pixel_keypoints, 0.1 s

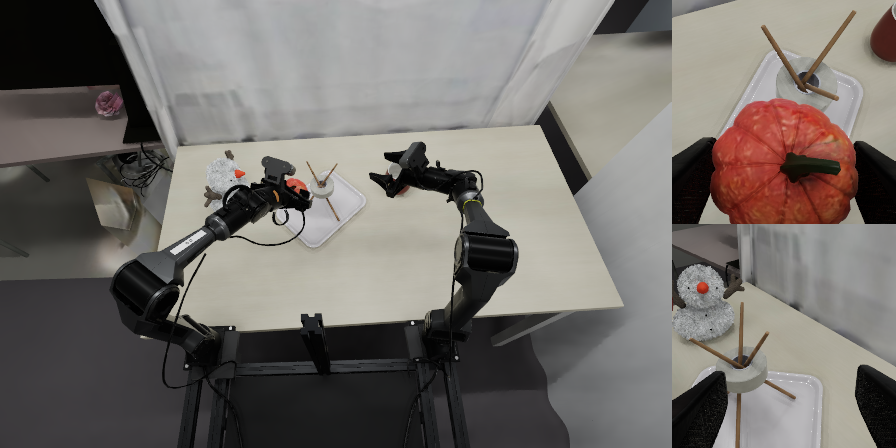R 124 -155 972, -79 -32 51, 56 -72 41, 75. L -117 -88 965, 30 -22 93, 92 31 -23, 80. Camera 1041, -1 -48 -88

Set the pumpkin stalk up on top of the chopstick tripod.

R586431500536433498555396502 L448439490476437500455428488
